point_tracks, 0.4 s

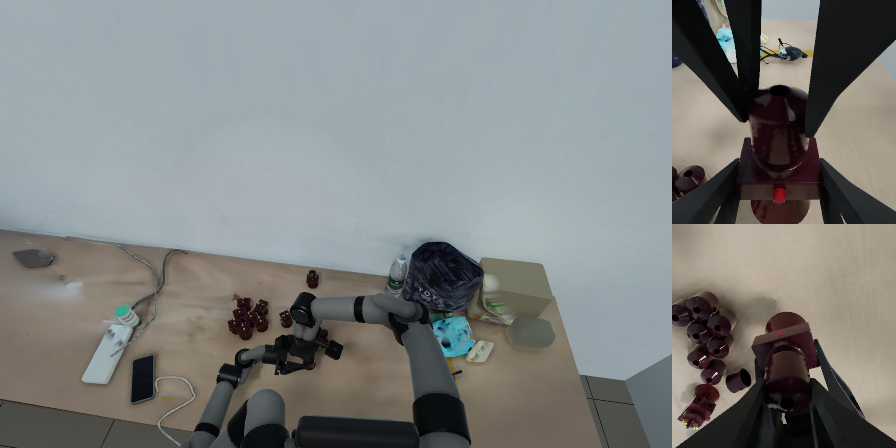R -88 395 1101, 0 67 75, -33 70 -63, 28. L -96 429 1138, 97 18 15, -3 74 -68, 47. Camera 1240, 1 -67 -74
0: (305.1, 335.7, 1.012)
1: (310.5, 345.4, 1.116)
2: (304.5, 359.9, 1.086)
10: (268.1, 354.1, 1.121)
11: (304.9, 369.5, 1.116)
12: (306.8, 348.7, 1.161)

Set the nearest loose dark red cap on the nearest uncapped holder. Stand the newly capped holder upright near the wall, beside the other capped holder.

0: (306.2, 335.1, 1.016)
1: (311.1, 350.7, 1.109)
2: (305.2, 353.8, 1.102)
10: (267.8, 354.0, 1.121)
11: (305.3, 362.1, 1.131)
12: (306.0, 355.2, 1.145)
